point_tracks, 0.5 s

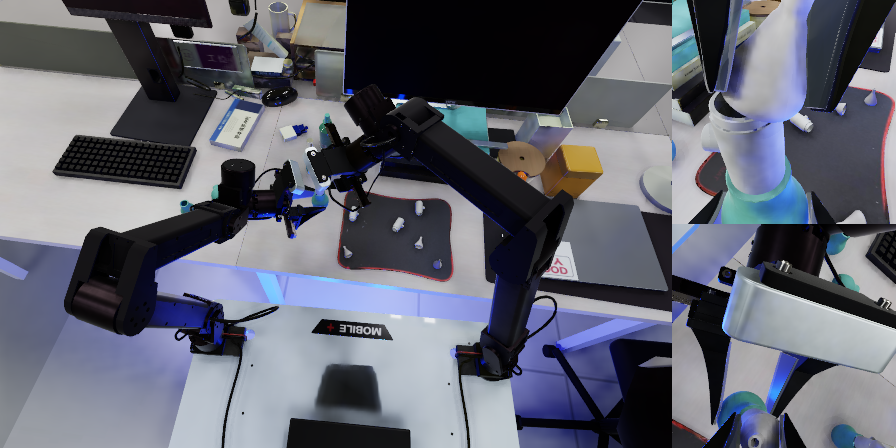R -30 -84 730, -69 37 63, -40 -91 10, 19. L -39 -50 799, 93 -7 36, 25 84 -48, 38. Camera 819, 1 -49 -87
0: (364.8, 153.3, 0.654)
1: (324.9, 191.3, 0.727)
2: (317.2, 173.8, 0.732)
10: (264.1, 203.8, 0.756)
11: (321.4, 212.0, 0.786)
12: (315.6, 190.7, 0.813)

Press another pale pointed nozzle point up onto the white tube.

0: (364.2, 151.2, 0.657)
1: (322.6, 184.9, 0.731)
2: (318.7, 176.0, 0.733)
10: (264.0, 203.7, 0.756)
11: (319.4, 204.9, 0.795)
12: (317.4, 197.5, 0.804)
